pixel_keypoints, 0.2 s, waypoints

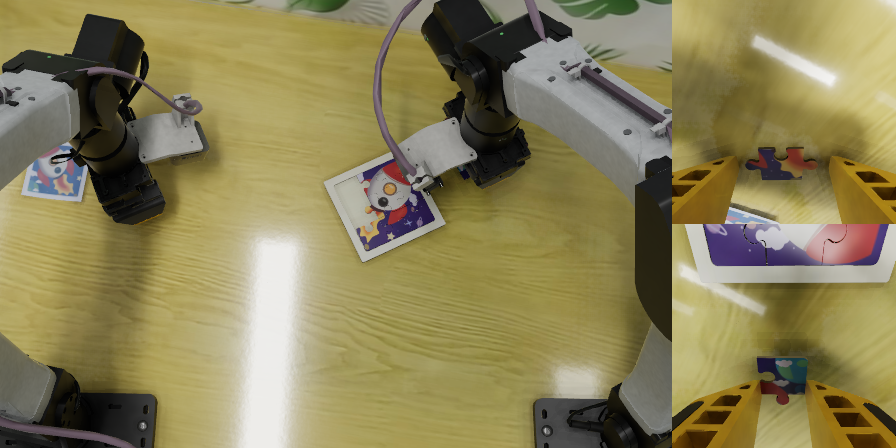R 165 -78 870, 7 27 96, -43 -86 27, 29. L -242 -53 897, 2 29 96, 40 88 -27, 64. Camera 857, -2 -27 -96

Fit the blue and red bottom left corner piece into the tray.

R614332485619413489604367486 L270376500314482499289388501
